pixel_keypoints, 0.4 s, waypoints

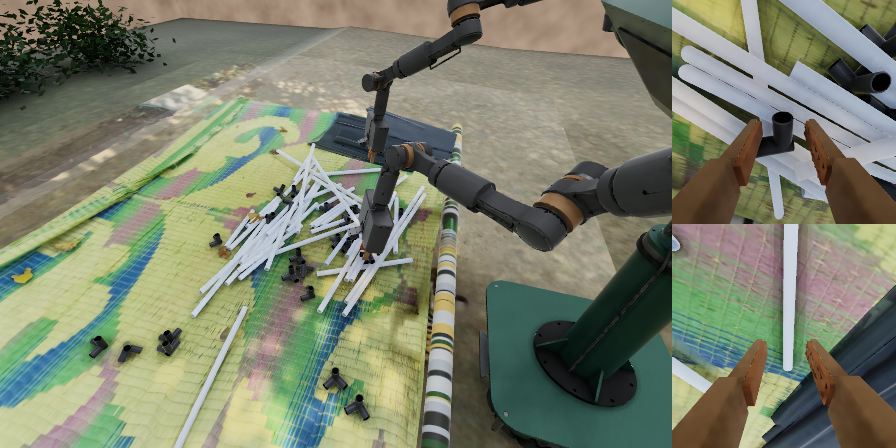R 131 -249 1236, -10 77 63, -14 -64 76, 27. L 75 71 874, -18 76 62, -8 -64 76, 30. Camera 668, 0 -77 -64

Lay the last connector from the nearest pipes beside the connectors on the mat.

R541355499536404503534397496 L539491503526535501529551508
